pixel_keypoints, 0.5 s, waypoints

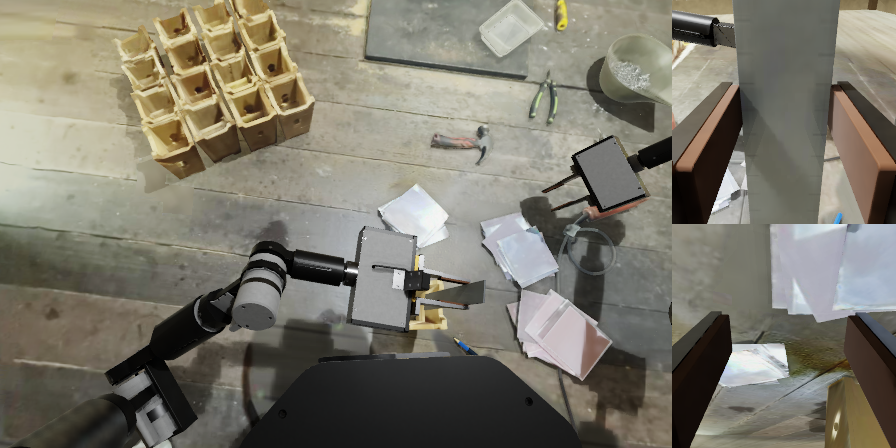R 516 -59 896, -59 38 71, 29 92 -26, 42. L 188 106 573, 98 19 9, -15 94 -29, 31. Camera 945, 3 -29 -96

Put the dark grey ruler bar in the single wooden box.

R770427500711448499720479501 L523592736585622722586606704
